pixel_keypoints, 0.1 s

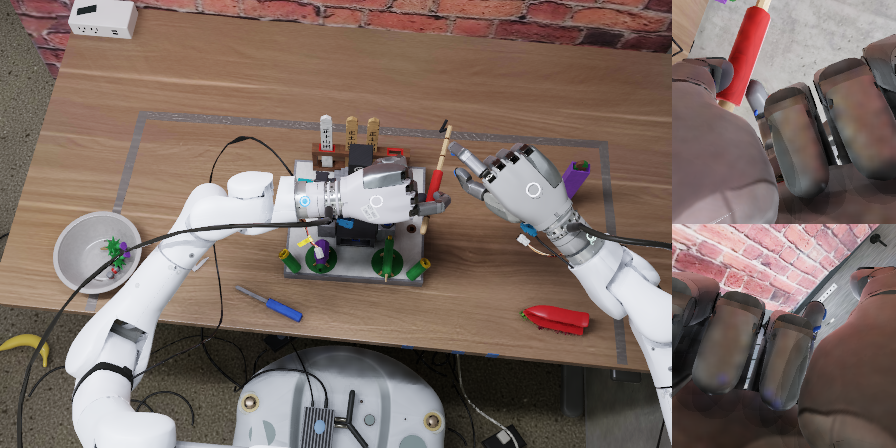R 183 -93 1043, -58 -42 69, 26 71 65, 28, tips -25 -145 239, -21 -179 239, -2 -142 143, 18 -144 136, 36 -150 126. L 152 -43 1131, 66 -27 70, 70 -14 -70, 13, tips -42 152 228, -42 172 229, -14 143 136, 7 145 130, 26 151 122. Camera 1352, 0 -38 -92

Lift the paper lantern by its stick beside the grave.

R685441514618385515628422517i500500500m500500500r500500500 L549489500599459504589462496m500500500l500500500
